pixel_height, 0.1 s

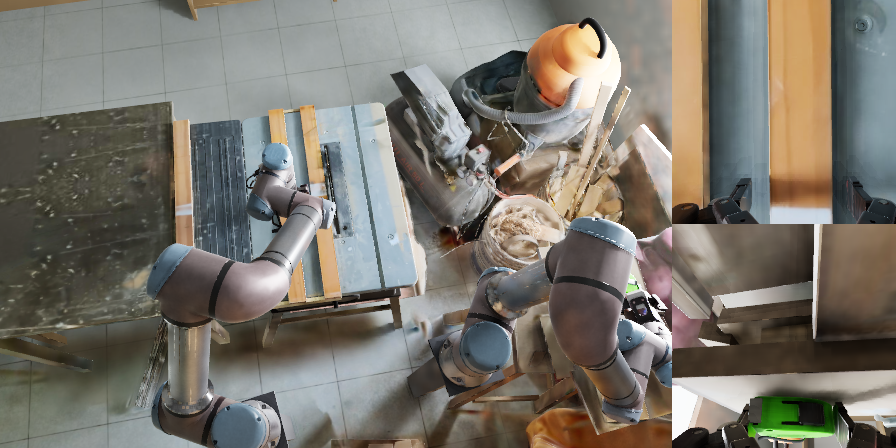R 794 1413 369, 9 58 81, -100 3 8, 64. L -152 1496 655, 0 100 0, -99 0 -13, 78. Camera 1512, 0 93 37, 100 0 0

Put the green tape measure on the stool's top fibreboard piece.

R624287098500500500460 L287205013500500500499
